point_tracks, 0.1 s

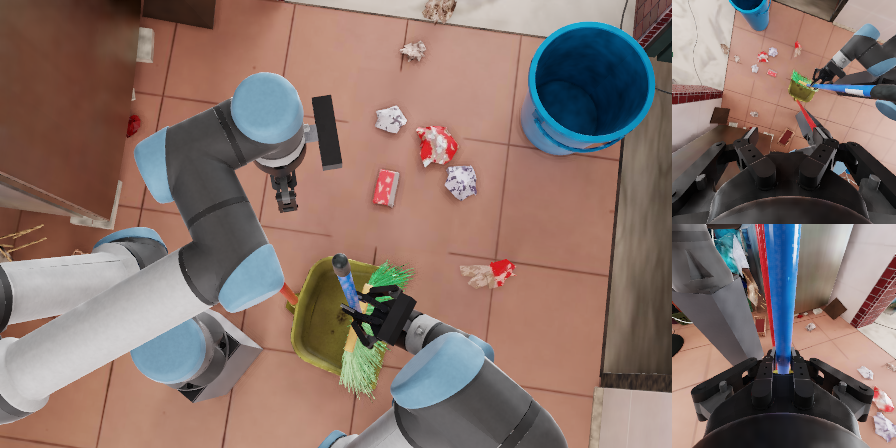R 34 153 1616, -73 -29 61, 48 -86 16, 20. L -76 -81 1196, 0 17 99, 16 97 -16, 85. Camera 987, 0 -17 -99
0: (402.2, 326.1, 1.542)
1: (348.7, 312.3, 1.613)
2: (358.6, 294.2, 1.619)
10: (277.4, 145.4, 1.078)
11: (288.3, 202.6, 1.188)
12: (277.5, 132.0, 1.205)

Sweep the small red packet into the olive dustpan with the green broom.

0: (402.2, 326.2, 1.542)
1: (351.2, 307.8, 1.614)
2: (356.1, 298.7, 1.618)
10: (265.0, 176.6, 1.068)
11: (282.2, 230.9, 1.178)
12: (264.6, 160.7, 1.195)
